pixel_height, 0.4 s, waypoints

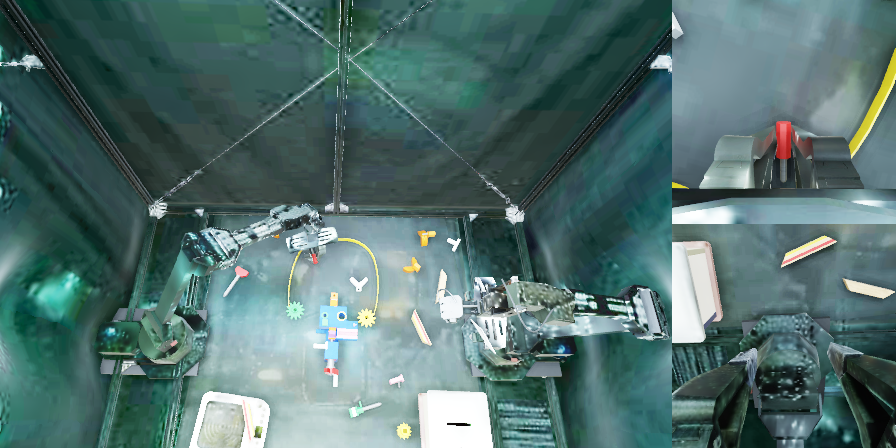R 340 956 223, -9 100 0, 0 0 100, 50. L -42 1214 480, 6 97 -25, -97 0 -26, 10. Camera 1231, 2 90 44, 100 -2 0

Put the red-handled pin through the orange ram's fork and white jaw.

R474323276500500499501 L314260014500500501490
